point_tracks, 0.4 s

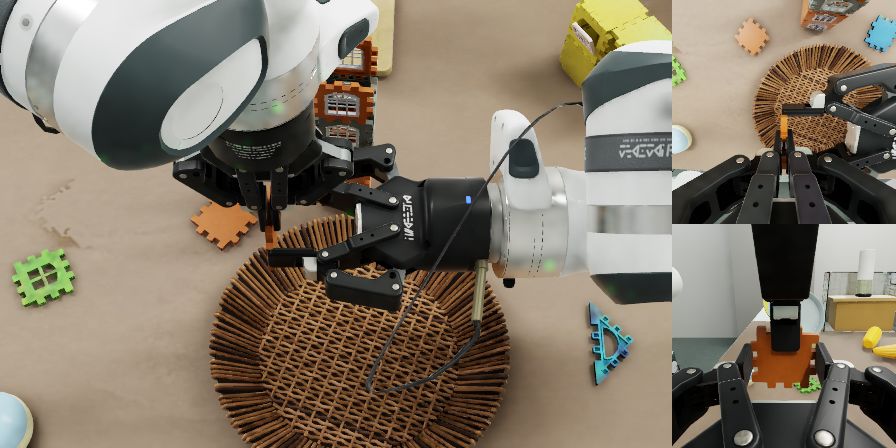R -44 2 787, -100 1 -1, -1 -86 51, 54. L -51 -8 771, 0 50 87, 100 -1 0, 6. Camera 867, 0 -51 -86
0: (431.5, 224.8, 0.788)
1: (279.3, 267.5, 0.768)
2: (280.7, 187.0, 0.805)
10: (258.9, 122.8, 0.667)
11: (286.7, 213.4, 0.771)
12: (253.2, 213.7, 0.771)

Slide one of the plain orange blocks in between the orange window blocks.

0: (432.3, 224.9, 0.789)
1: (280.4, 278.2, 0.765)
2: (281.9, 177.8, 0.811)
10: (254.4, 122.9, 0.665)
11: (278.3, 214.3, 0.769)
12: (252.2, 214.5, 0.769)
